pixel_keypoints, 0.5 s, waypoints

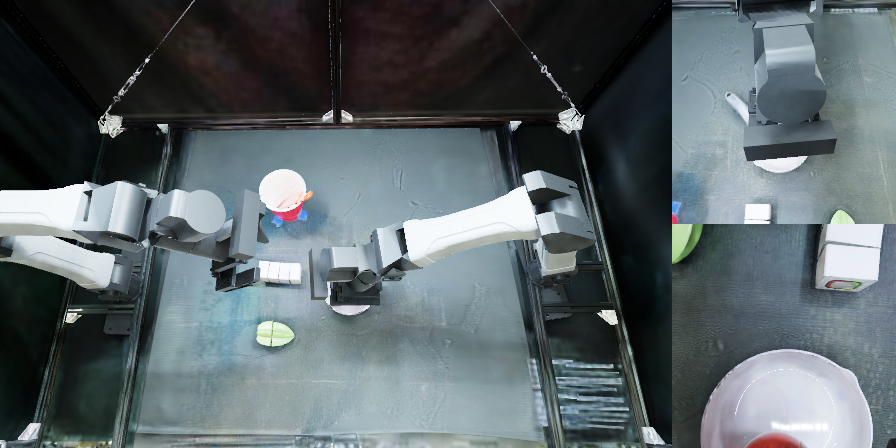R 57 138 907, -31 38 87, -8 -92 37, 47. L -130 65 729, 73 26 63, -1 93 -38, 74. Camera 940, -2 -37 -93

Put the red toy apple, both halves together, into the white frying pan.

R539576529516620524513579521 L359532500422597500427518500
